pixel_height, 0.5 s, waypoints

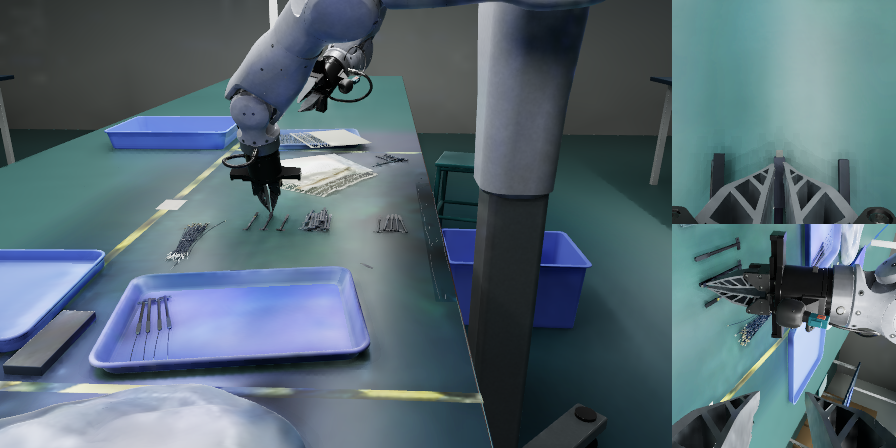R -80 185 1308, -47 41 -78, -3 -89 -45, 22. L -139 380 1143, 3 94 34, 100 0 -7, 4. Camera 398, 0 34 94, 100 1 0

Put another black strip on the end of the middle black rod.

R301105212500500500501 L270210017501501500515
